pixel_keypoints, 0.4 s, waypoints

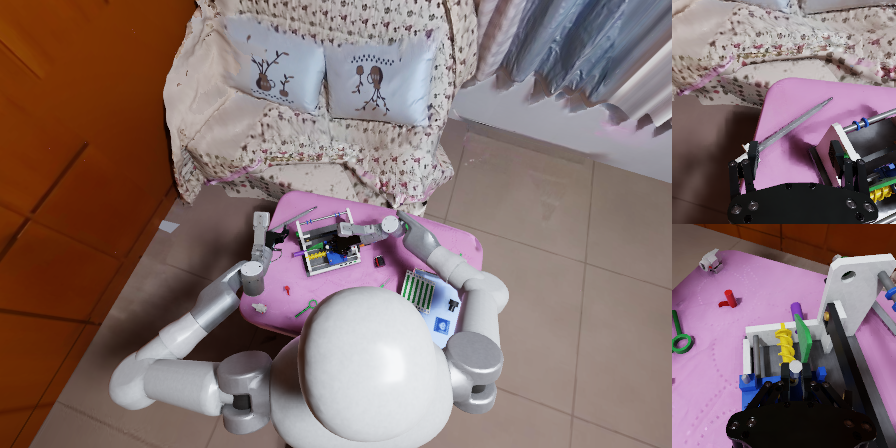R -22 85 1218, -86 29 43, -13 -92 37, 11. L -211 14 1123, 6 -54 84, 100 7 -3, 69. Camera 1262, -2 -37 -93

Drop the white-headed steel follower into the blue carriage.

R523522502494539503493531500 L430538499452508499424505500
